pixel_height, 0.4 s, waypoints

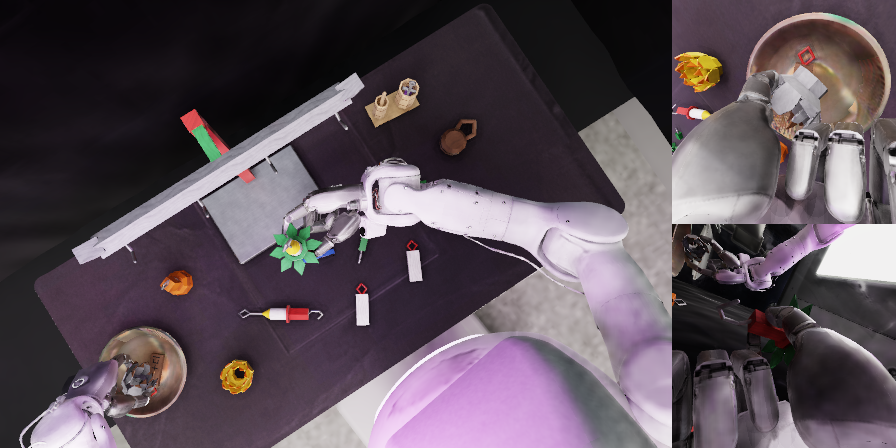R -65 844 19, -53 1 -85, 83 -21 -52, 14, tips -47 -82 193, -45 -105 193, -27 -77 97, -7 -80 91, 11 -88 81. L -393 965 -242, 19 93 -31, -65 36 67, 57, tips -55 63 196, -55 132 197, -27 77 97, -6 80 92, 12 87 83. Camera 1045, 0 100 8, 100 0 0

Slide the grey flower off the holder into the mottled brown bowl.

R298251201500500500486t500500500 L137383073500500500480t500500500i500500500
